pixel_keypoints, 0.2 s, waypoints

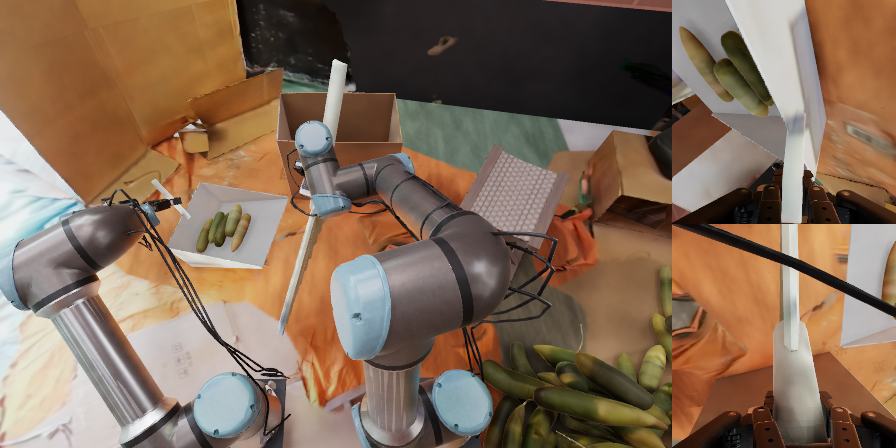R -39 -121 1124, 2 17 99, -95 -30 7, 42. L -523 -76 1328, 78 -27 57, -61 -7 79, 20. Camera 1239, -2 -51 -86

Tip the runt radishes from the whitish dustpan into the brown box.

R483415500489437501482433499 L302480505340466497341467509
